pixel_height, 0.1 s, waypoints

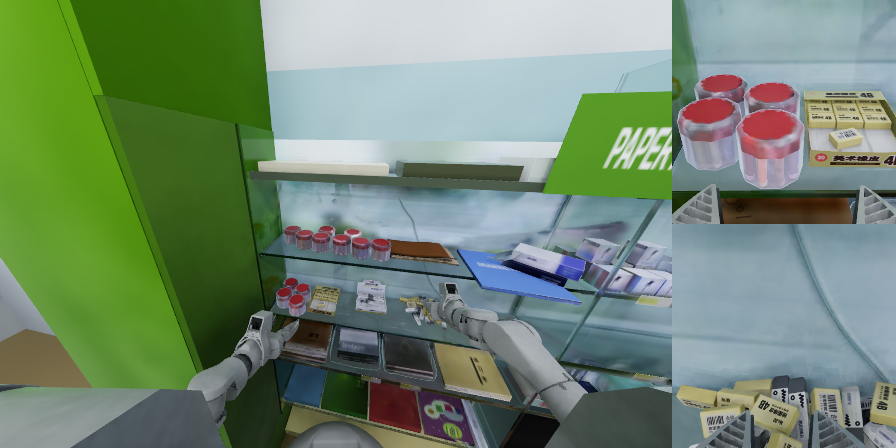R 406 583 622, 11 55 83, 99 -5 -10, 33. L -172 573 510, 18 42 89, 98 0 -19, 79. Base. Camera 675, 1 36 93, 100 -2 0

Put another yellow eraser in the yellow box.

R433302095500499500499 L286321101500499500501 B500500500
